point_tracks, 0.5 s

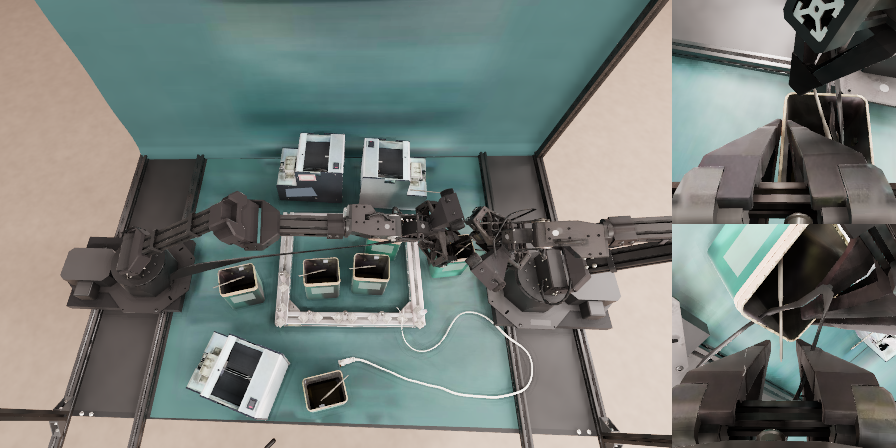R 326 35 920, -24 8 97, -71 -69 -12, 18. L 290 29 946, 82 11 56, 18 88 -44, 3. Camera 979, 1 -45 -89
0: (510.3, 236.4, 0.804)
1: (481.4, 244.6, 0.922)
2: (470.5, 233.3, 0.918)
10: (422.1, 231.0, 0.879)
11: (458.5, 240.4, 0.941)
12: (455.5, 231.9, 0.951)

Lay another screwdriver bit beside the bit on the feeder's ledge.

0: (510.4, 236.0, 0.804)
1: (479.0, 241.8, 0.922)
2: (473.2, 235.8, 0.919)
10: (421.5, 230.5, 0.882)
11: (457.4, 239.3, 0.946)
12: (454.8, 231.8, 0.955)
